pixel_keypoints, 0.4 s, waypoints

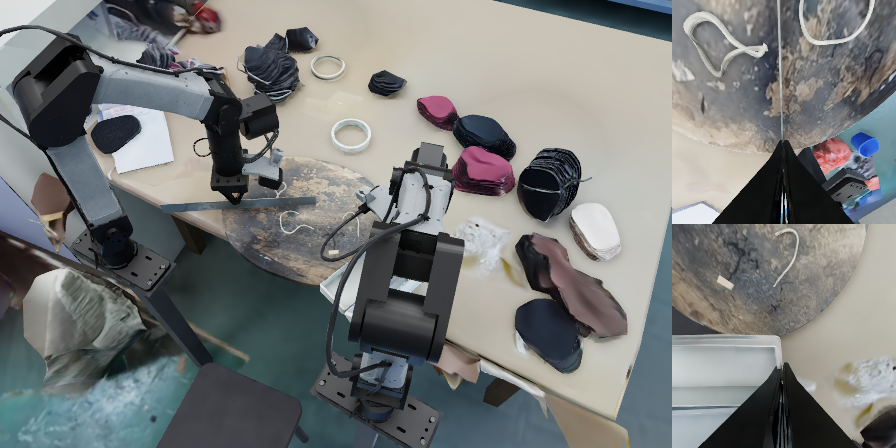R 109 46 910, -10 41 91, 76 -55 33, 3. L -204 -52 1006, -2 65 76, 7 76 -65, 2. Camera 869, -1 -53 -85

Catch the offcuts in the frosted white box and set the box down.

R540535483527573488536568483 L392395500400466502401458498
